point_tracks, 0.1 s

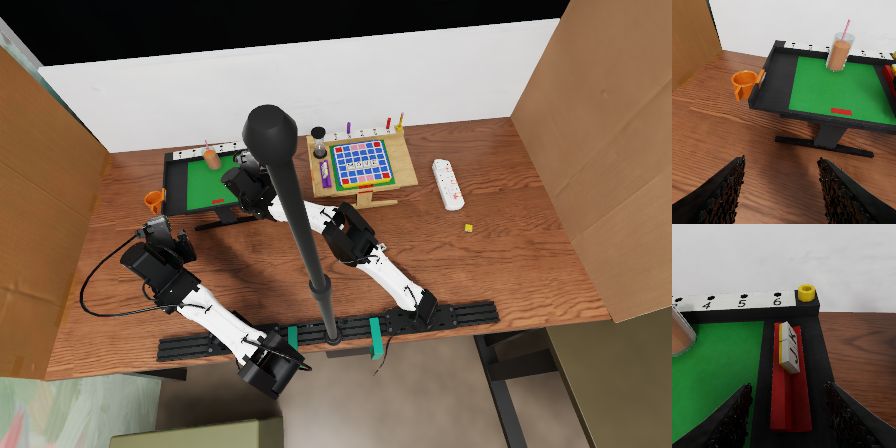R -258 -166 1044, -18 -61 78, 98 -17 9, 47. L -420 30 862, -30 -55 78, 94 -31 15, 45. Camera 1011, -2 -48 -88
0: (252.7, 191.3, 0.951)
1: (242.5, 172.6, 1.041)
2: (264.0, 169.3, 1.047)
10: (169.3, 265.8, 0.769)
11: (186.0, 231.7, 0.867)
12: (160.3, 239.6, 0.857)

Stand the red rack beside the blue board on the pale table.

0: (254.2, 194.9, 0.970)
1: (244.9, 177.1, 1.063)
2: (265.6, 173.5, 1.067)
10: (169.7, 265.7, 0.771)
11: (186.5, 231.7, 0.869)
12: (160.7, 239.6, 0.860)
